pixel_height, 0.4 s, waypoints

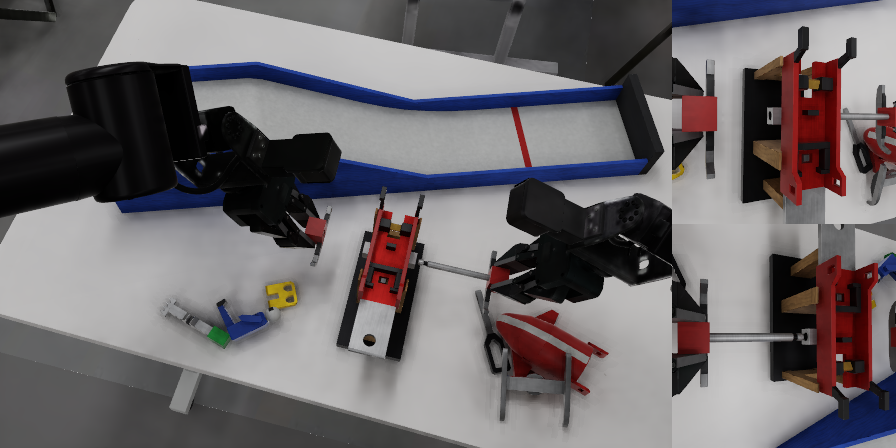R 209 761 305, -49 86 12, 24 0 97, 24. L -40 760 369, 48 87 -12, -23 0 -97, 24. Camera 853, 0 90 44, 100 0 0

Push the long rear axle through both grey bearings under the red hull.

R502276093500499500476 L304231092500500500476
